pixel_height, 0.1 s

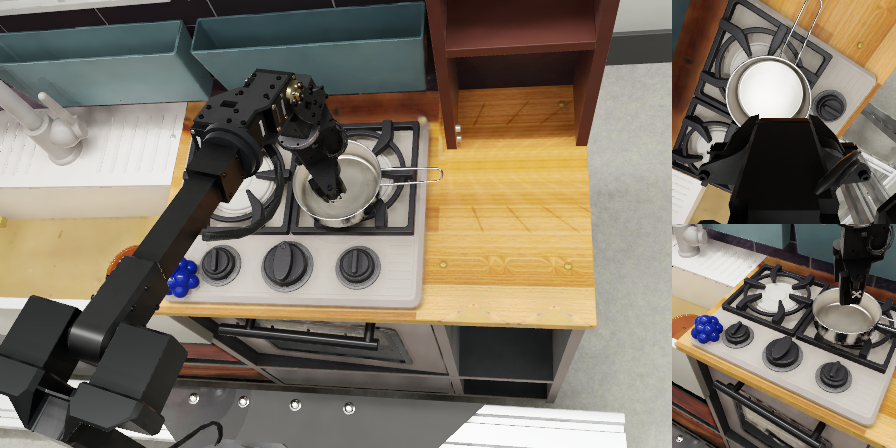R -145 603 334, 5 100 6, 41 3 -91, 41. Camera 717, -20 89 40, 98 22 0

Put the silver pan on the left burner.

R371164099497532504499
